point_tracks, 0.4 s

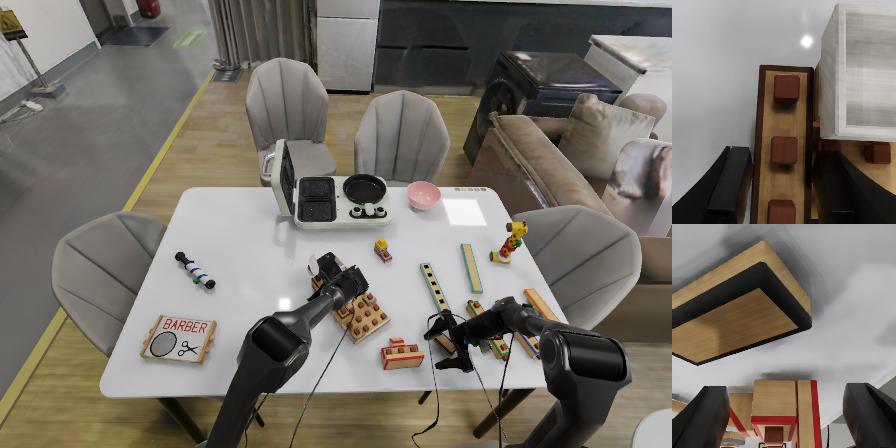R 258 329 855, -63 58 52, 12 73 -67, 59. L -27 191 953, -31 27 91, 81 -42 40, 31. Camera 875, 2 -69 -73
0: (474.2, 331.7, 0.793)
1: (430.4, 335.9, 0.882)
2: (440.1, 366.1, 0.828)
10: (339.9, 285.6, 0.844)
11: (333.8, 285.5, 0.964)
12: (319.3, 294.3, 0.943)

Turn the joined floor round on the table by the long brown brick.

0: (474.1, 331.8, 0.793)
1: (430.4, 336.0, 0.882)
2: (440.1, 366.1, 0.829)
10: (335.0, 285.4, 0.845)
11: (330.4, 285.8, 0.964)
12: (319.0, 290.9, 0.951)
